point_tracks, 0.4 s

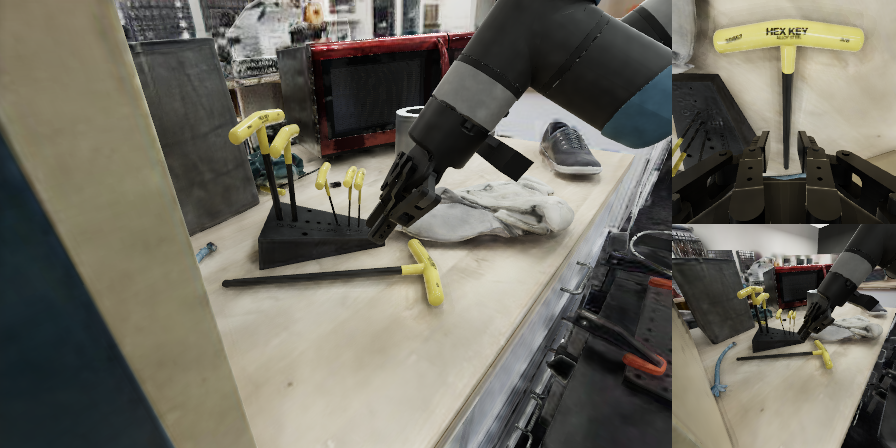R 57 -1 418, -50 75 42, 0 49 -87, 26. Camera 293, -7 -87 -49
0: (440.2, 142.4, 0.368)
1: (378.4, 214.5, 0.439)
2: (382.8, 232.0, 0.398)

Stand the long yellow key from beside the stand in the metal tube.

0: (441.7, 156.2, 0.372)
1: (380.3, 225.9, 0.442)
2: (385.4, 244.3, 0.402)
